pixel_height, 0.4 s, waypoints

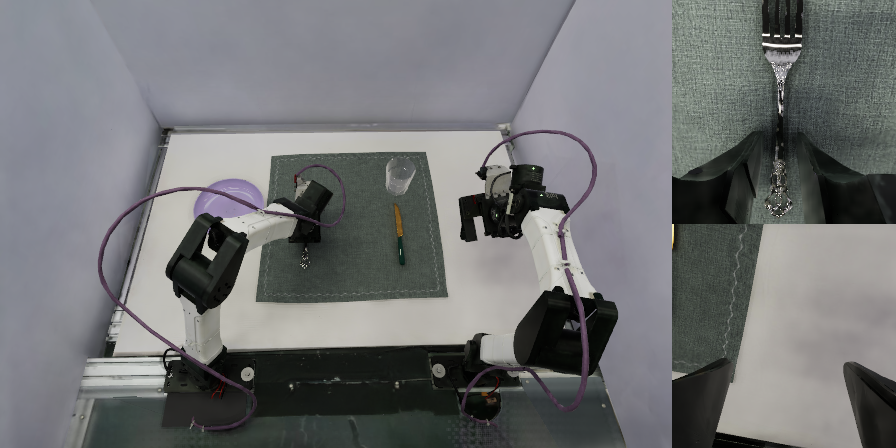R 363 807 464, -11 87 47, 98 1 22, 91. L -77 934 507, -3 88 48, 100 2 4, 29. Camera 953, 1 86 51, 100 -1 0

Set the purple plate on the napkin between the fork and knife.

R484229146 L304232050500501501501
